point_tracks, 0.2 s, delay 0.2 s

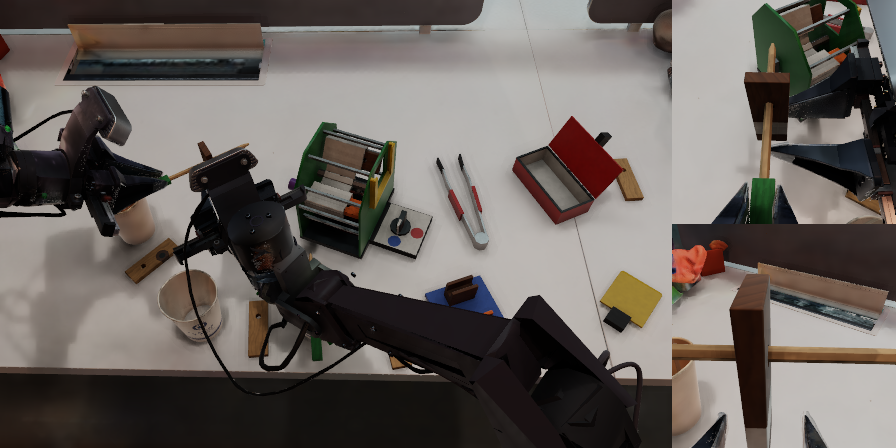R -149 -45 728, -50 -58 64, 86 -44 27, 34. L -216 -51 669, 74 -5 67, 51 69 -51, 11. Camera 711, -4 -57 -82
0: (257.8, 246.1, 0.651)
1: (200.1, 198.3, 0.721)
2: (238.8, 180.4, 0.735)
10: (42.1, 179.6, 0.588)
11: (157.4, 188.9, 0.661)
12: (148.4, 171.9, 0.676)

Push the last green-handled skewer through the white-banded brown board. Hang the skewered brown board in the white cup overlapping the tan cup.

0: (283.0, 268.9, 0.620)
1: (218.4, 218.6, 0.690)
2: (258.4, 198.5, 0.705)
10: (42.1, 179.7, 0.588)
11: (155.8, 186.0, 0.663)
12: (150.0, 175.0, 0.674)
